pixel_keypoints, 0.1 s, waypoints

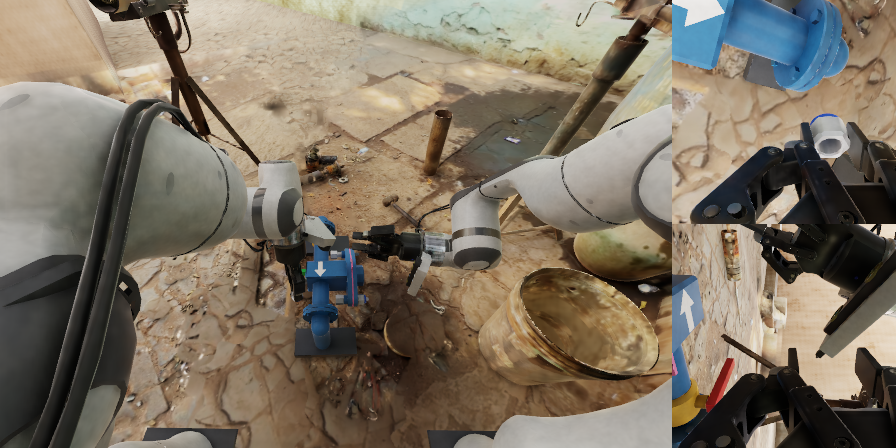R 53 46 680, -99 -9 11, -3 -62 -79, 48. L -103 181 674, 5 90 44, 37 39 -84, 31. Camera 919, -1 -64 -76

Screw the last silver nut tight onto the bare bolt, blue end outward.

R564535489519529502517526494 L454526517470588519469583481
